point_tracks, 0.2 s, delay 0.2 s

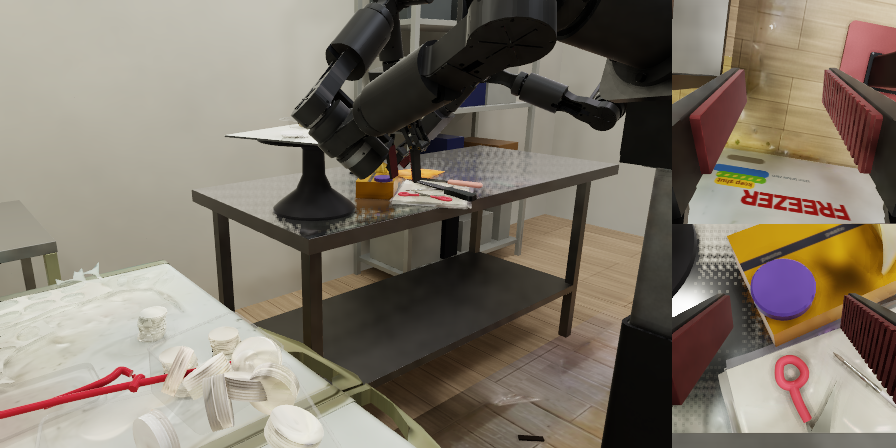R 179 -170 1572, -52 62 59, 58 -24 78, 69. L 145 -106 1119, 17 88 45, 74 19 -64, 49. Camera 394, -1 -96 -29
0: (421.6, 137.3, 1.502)
1: (388.9, 168.7, 1.538)
2: (403.8, 164.0, 1.607)
10: (398.4, 118.3, 1.065)
11: (418.7, 175.7, 1.096)
12: (391.5, 171.4, 1.141)

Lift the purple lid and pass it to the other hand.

0: (419.1, 137.8, 1.505)
1: (385.5, 168.5, 1.540)
2: (400.8, 163.5, 1.612)
10: (398.5, 118.2, 1.065)
11: (418.9, 175.5, 1.096)
12: (391.4, 171.2, 1.141)
